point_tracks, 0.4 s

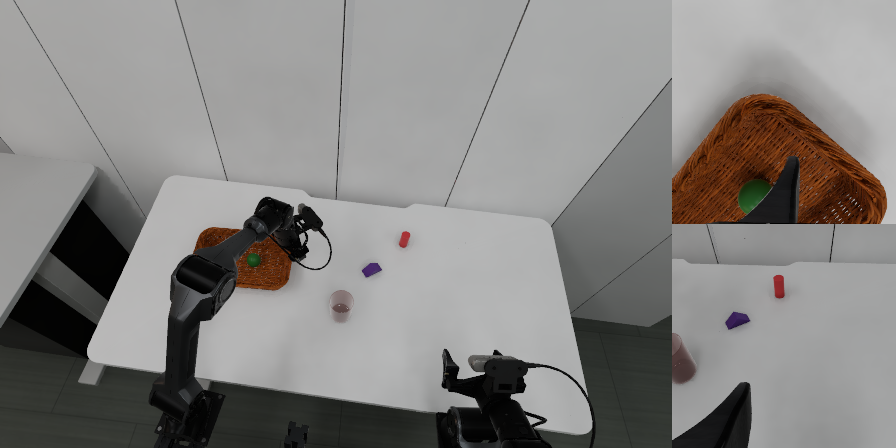R 275 269 784, -5 -42 91, 100 5 8, 100. L -121 68 1088, 8 44 89, 60 70 -40, 69. Camera 1079, 2 -56 -83
0: (497.3, 407.0, 0.675)
1: (443.1, 356.0, 0.779)
2: (500.2, 357.3, 0.789)
10: (284.4, 229.6, 0.981)
11: (301.7, 259.7, 1.070)
12: (284.2, 236.8, 1.106)

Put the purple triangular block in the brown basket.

0: (497.3, 406.9, 0.675)
1: (443.1, 355.9, 0.779)
2: (500.2, 357.3, 0.789)
10: (329.2, 233.7, 0.971)
11: (347.4, 262.9, 1.057)
12: (331.5, 237.9, 1.098)
